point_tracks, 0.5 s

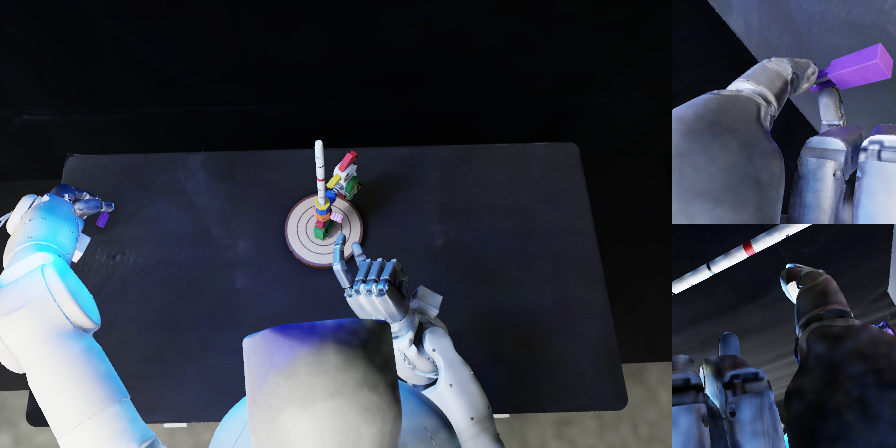R 30 34 1028, -22 -92 33, 35 24 90, 53, tips -53 -63 203, -51 -128 203, -26 -75 100, -5 -78 94, 13 -85 83. L -475 -38 1240, 53 9 85, -83 -14 53, 10, tips -39 86 192, -40 104 193, -25 76 99, -4 79 94, 15 84 84. Camera 1231, -1 -36 -93
0: (370.0, 311.4, 0.989)
1: (346.4, 239.2, 0.995)
2: (360.3, 248.4, 1.062)
3: (-0.053, -0.063, 0.203)
4: (-0.051, -0.128, 0.203)
5: (-0.026, -0.075, 0.100)
6: (-0.005, -0.078, 0.094)
7: (0.013, -0.085, 0.083)
10: (53.3, 198.9, 1.139)
11: (102.3, 205.0, 1.248)
12: (111.5, 206.8, 1.232)
13: (-0.039, 0.086, 0.192)
14: (-0.040, 0.104, 0.193)
15: (-0.025, 0.076, 0.099)
16: (-0.004, 0.079, 0.094)
17: (0.015, 0.084, 0.084)

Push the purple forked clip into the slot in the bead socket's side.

0: (369.9, 311.4, 0.988)
1: (346.1, 239.1, 0.994)
2: (360.4, 248.5, 1.062)
3: (-0.052, -0.064, 0.203)
4: (-0.050, -0.127, 0.203)
10: (61.8, 200.9, 1.133)
11: (116.0, 205.8, 1.234)
12: (121.5, 206.3, 1.221)
